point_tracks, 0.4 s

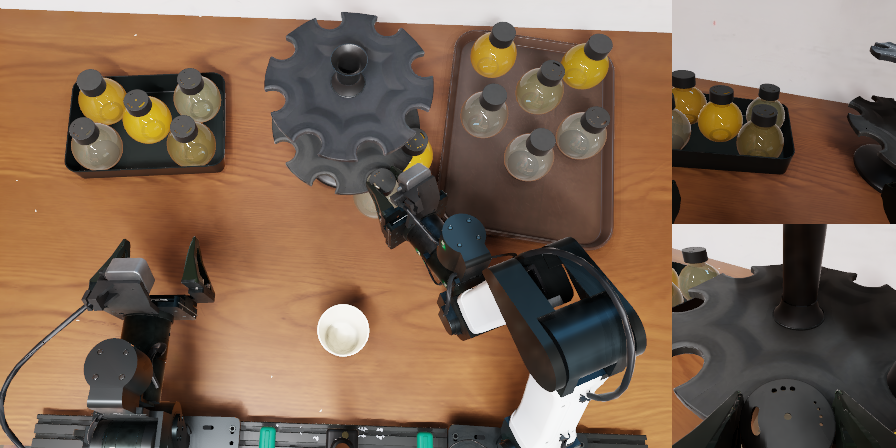R 73 -64 864, -55 -73 41, 83 -52 19, 41. L -231 32 739, 2 -91 40, 99 -4 -14, 93. Camera 905, 2 -33 -94
0: (431.4, 239.8, 0.814)
1: (366.9, 192.2, 0.858)
2: (399.6, 172.2, 0.870)
10: (146.0, 339.1, 0.691)
11: (201.5, 246.9, 0.731)
12: (120.5, 249.5, 0.747)

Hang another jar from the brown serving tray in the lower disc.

0: (429.0, 235.5, 0.817)
1: (366.5, 187.2, 0.861)
2: (395.9, 169.2, 0.872)
10: (145.9, 339.1, 0.691)
11: (201.5, 246.9, 0.731)
12: (120.5, 249.4, 0.747)
